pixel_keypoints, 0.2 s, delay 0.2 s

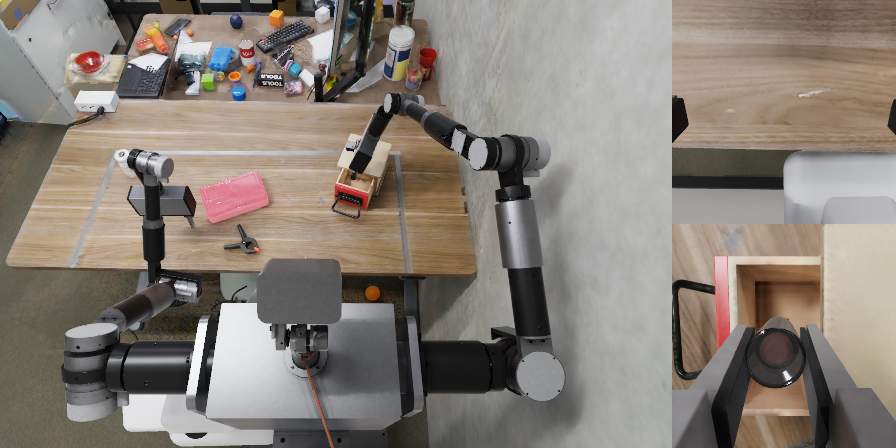R 59 -179 1258, -26 41 87, 34 -81 48, 18. L -473 0 1208, -1 52 85, 100 0 2, 82. Camera 1166, 1 -50 -86

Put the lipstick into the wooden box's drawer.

R531390519517427519520416515 L328465499360499499325499499
